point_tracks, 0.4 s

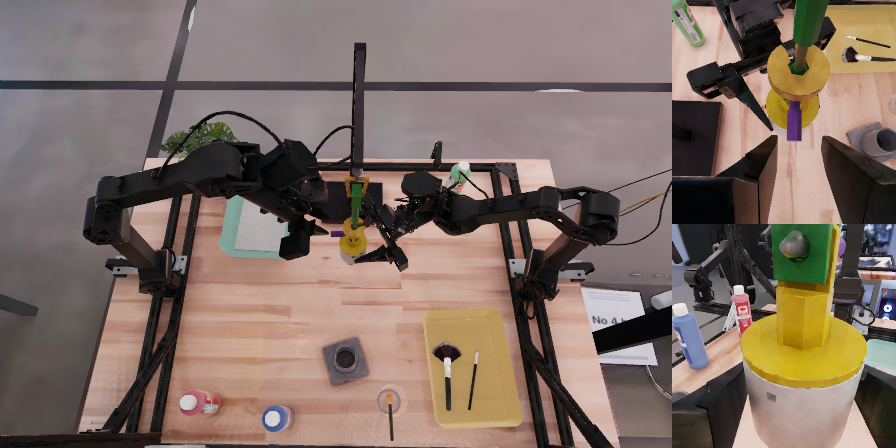R 37 50 873, -89 46 -2, -43 -80 42, 58. L -25 2 780, 61 37 70, -3 89 -45, 27. Camera 1025, -1 -43 -90
0: (402.5, 221.4, 0.874)
1: (361.3, 262.7, 0.856)
2: (345.1, 232.8, 0.889)
10: (278.3, 198.9, 0.696)
11: (322.4, 236.1, 0.769)
12: (323.5, 214.2, 0.790)

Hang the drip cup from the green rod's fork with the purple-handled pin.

0: (402.1, 220.7, 0.874)
1: (359.9, 260.0, 0.861)
2: (346.2, 234.9, 0.887)
10: (277.4, 198.4, 0.695)
11: (321.6, 235.9, 0.767)
12: (322.8, 213.6, 0.789)
